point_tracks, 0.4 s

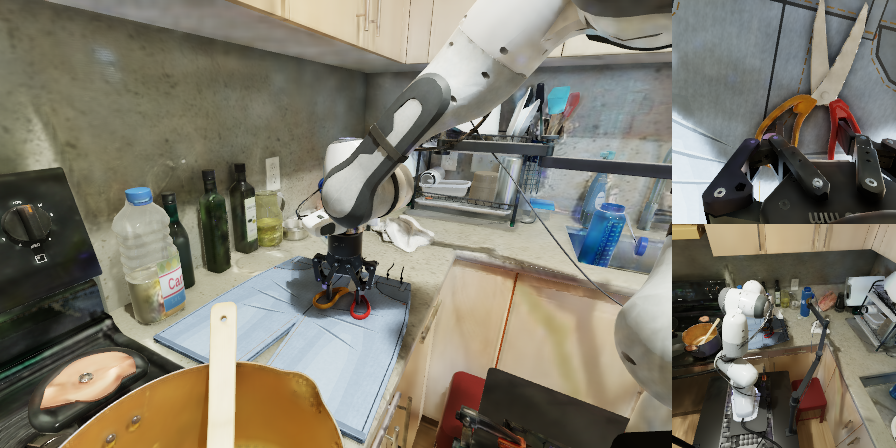R 17 166 733, -2 94 34, 96 11 -25, 62. Camera 432, 1 -94 -34
0: (344.9, 248.8, 0.692)
1: (326.2, 294.4, 0.743)
2: (361.3, 300.3, 0.722)

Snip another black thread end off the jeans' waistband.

0: (346.0, 242.2, 0.723)
1: (328.0, 286.3, 0.775)
2: (361.8, 291.8, 0.754)
